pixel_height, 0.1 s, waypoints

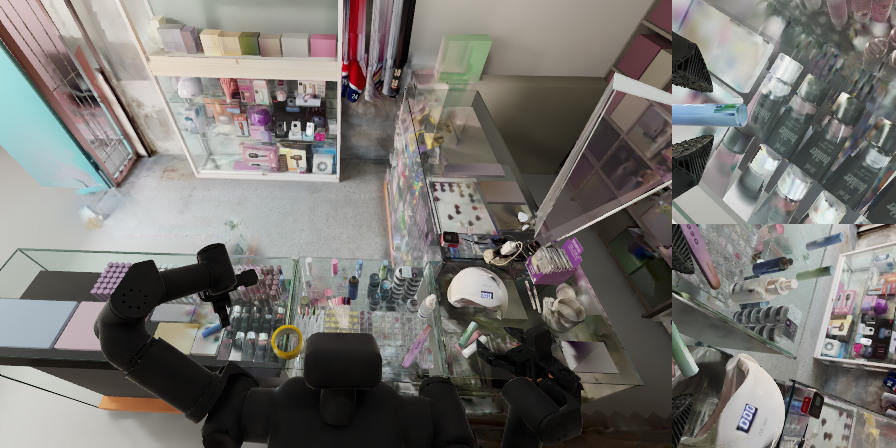R 455 936 358, -26 59 77, 94 -3 34, 95. L -406 1066 452, -18 98 -11, 52 0 -85, 39. Camera 1114, 0 77 64, 100 0 0

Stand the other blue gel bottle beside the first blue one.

L222321035501498500501
